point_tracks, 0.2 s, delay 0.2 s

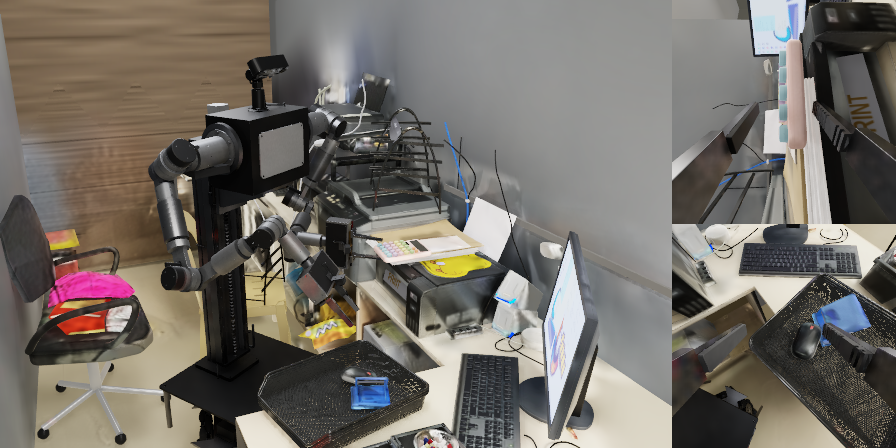R 41 237 1612, 64 76 13, -21 33 -92, 79. L 136 79 1979, 95 12 -30, -2 94 34, 56. Camera 964, 0 -94 -34
0: (322.5, 280.2, 1.596)
1: (355.2, 305.9, 1.657)
2: (348.3, 323.7, 1.566)
10: (342.9, 243.7, 2.014)
11: (377.9, 259.6, 1.992)
12: (378.9, 237.7, 1.966)

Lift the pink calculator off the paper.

0: (322.3, 280.6, 1.595)
1: (355.1, 306.5, 1.655)
2: (347.9, 324.2, 1.564)
10: (342.8, 243.7, 2.014)
11: (378.3, 251.6, 1.982)
12: (378.5, 245.8, 1.975)
